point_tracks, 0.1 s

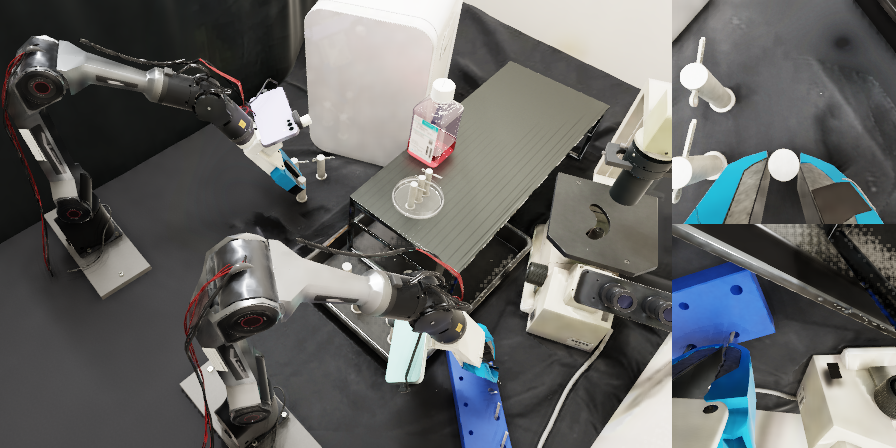R 267 245 897, 51 45 73, 23 -89 39, 2. L -81 -89 1153, 49 44 75, 24 76 -60, 18. Camera 904, 0 -62 -79
0: (467.1, 346.0, 0.809)
1: (488.7, 371.3, 0.892)
2: (490.1, 358.5, 0.901)
10: (268.2, 155.2, 1.062)
11: (301.5, 190.5, 1.141)
12: (298.1, 178.3, 1.164)

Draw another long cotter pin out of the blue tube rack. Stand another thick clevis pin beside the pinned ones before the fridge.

0: (467.0, 346.1, 0.809)
1: (488.7, 370.6, 0.893)
2: (490.0, 359.2, 0.901)
10: (272.5, 154.7, 1.063)
11: (306.2, 186.4, 1.145)
12: (304.6, 180.0, 1.157)
